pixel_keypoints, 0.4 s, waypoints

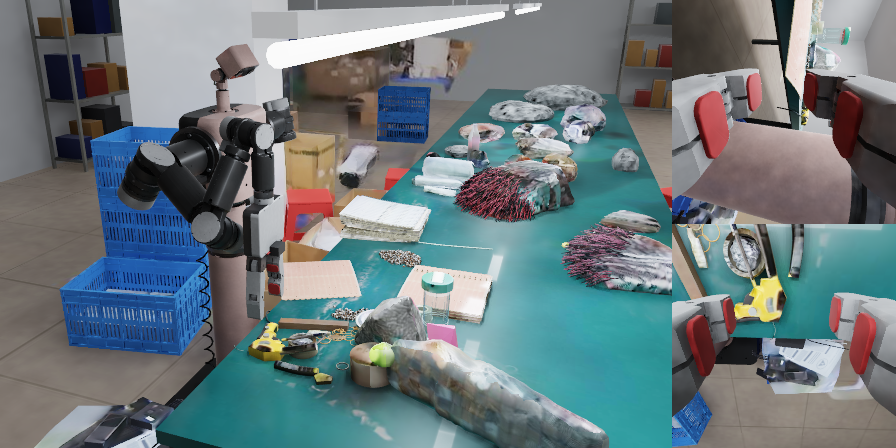R -171 194 1492, -2 93 36, -33 33 -89, 106. L -222 121 2152, 52 49 -70, 12 -85 -51, 50. Camera 859, 0 -94 -34

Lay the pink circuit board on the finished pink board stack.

R431551501442601503419637499 L422531491441545496440565493
